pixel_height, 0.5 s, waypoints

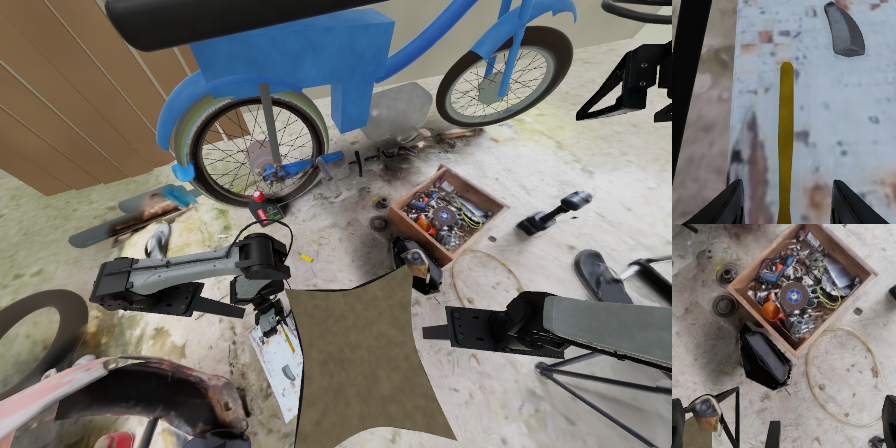R 403 186 276, 6 88 48, 99 0 -12, 98. L -249 827 31, 39 70 -60, -83 -1 -56, 44. Camera 937, -4 87 49, 100 5 0

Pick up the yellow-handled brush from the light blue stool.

R628111751500500500500 L281327098500500500499
